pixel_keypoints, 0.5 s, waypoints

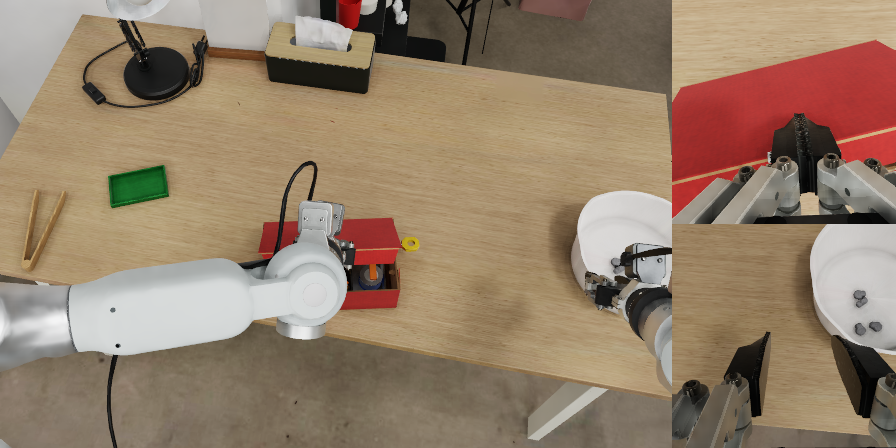R 396 81 888, 7 -15 99, 99 10 -6, 43. L -10 32 980, 8 -10 99, 99 11 -7, 0. Camera 1049, 0 -48 -88

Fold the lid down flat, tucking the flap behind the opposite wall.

R800613499743578500788584500 L486564465501546469489544469
